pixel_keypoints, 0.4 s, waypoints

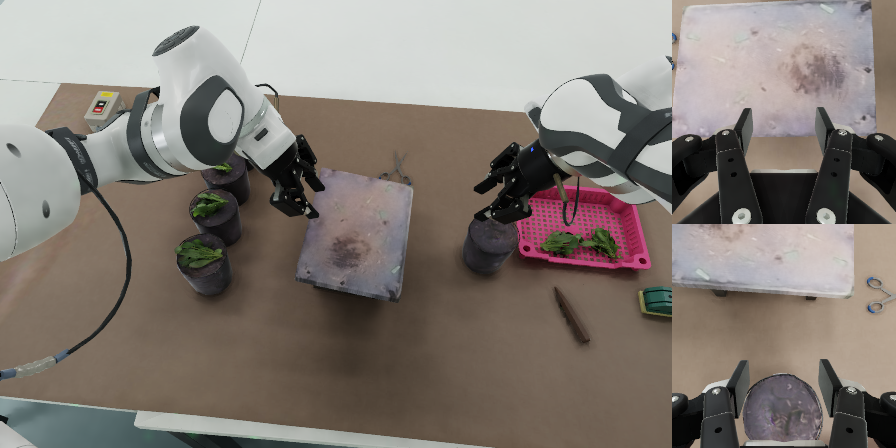R 254 -37 839, -48 41 77, 15 -83 54, 56. L -36 -40 831, 47 55 69, -17 83 -54, 56. Camera 864, -1 -55 -84

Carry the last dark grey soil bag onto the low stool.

R743426481683506482682449486 L477395528509488522516434525
